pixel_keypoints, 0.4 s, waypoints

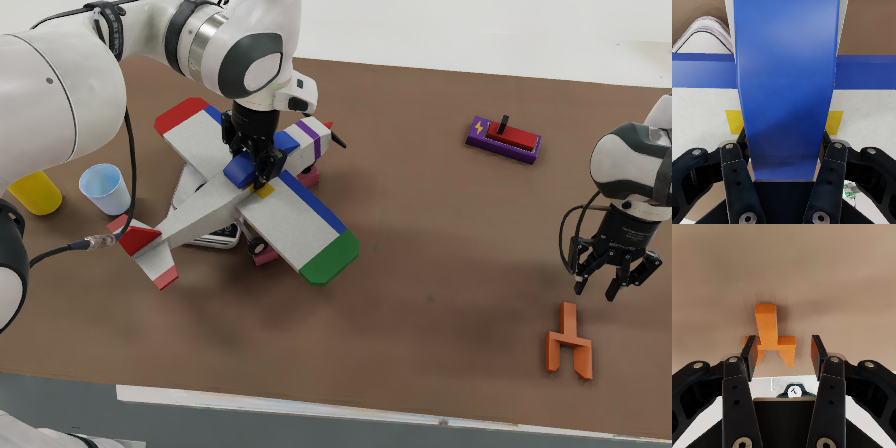R 448 116 852, -13 84 53, 97 20 -9, 50. L -156 -88 871, -23 65 72, 70 62 -34, 57. Camera 856, 2 -49 -87

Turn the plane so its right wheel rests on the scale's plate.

R786514500738593500776605500 L421324470418419481406398466
